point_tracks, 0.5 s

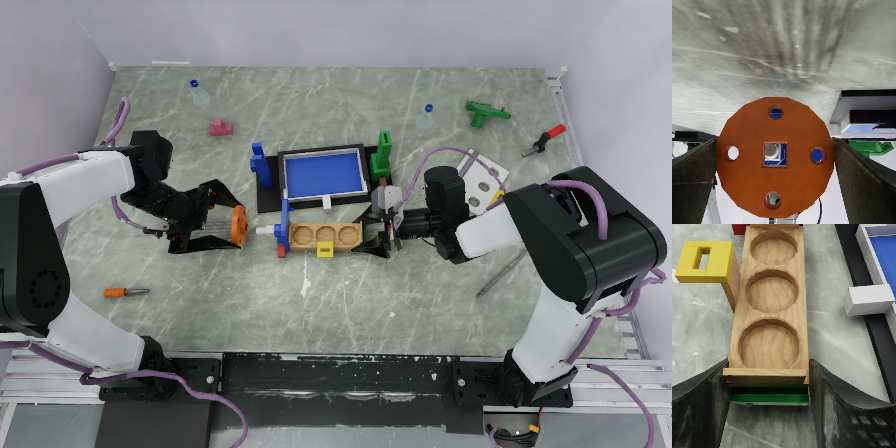R 42 24 746, -97 10 23, 0 -92 39, 52. L -199 6 723, 49 38 79, 3 -91 42, 82. Camera 720, 0 -39 -92
0: (417.2, 230.6, 0.719)
1: (357.3, 253.0, 0.732)
2: (356.5, 219.8, 0.760)
10: (185.1, 201.0, 0.629)
11: (238.2, 204.0, 0.744)
12: (230.8, 251.4, 0.702)

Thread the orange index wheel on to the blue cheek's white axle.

0: (417.1, 230.6, 0.719)
1: (357.0, 243.3, 0.740)
2: (356.7, 228.9, 0.752)
10: (189.1, 207.8, 0.634)
11: (242.9, 217.6, 0.737)
12: (239.4, 245.8, 0.712)
